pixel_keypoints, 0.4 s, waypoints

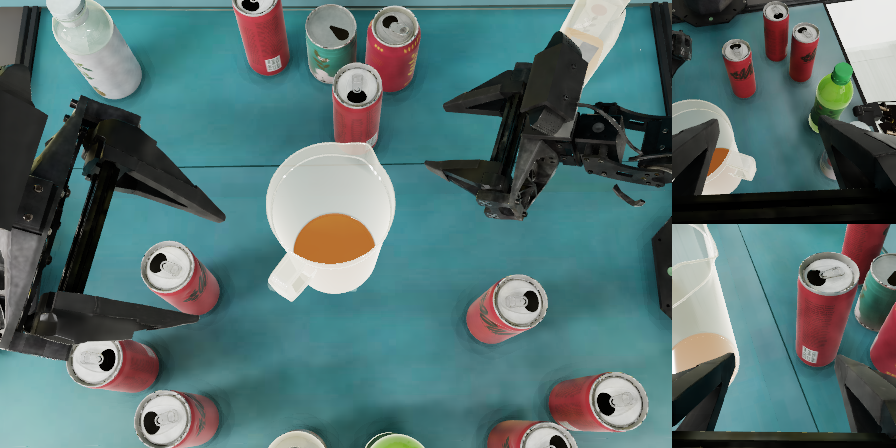R 113 -92 692, -84 -14 52, 32 -91 26, 64. L -91 25 431, 86 30 42, -18 94 -29, 64. Camera 807, -1 -28 -96

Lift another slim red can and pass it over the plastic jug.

R802423367666512403674382410 L163472500343658498377464501
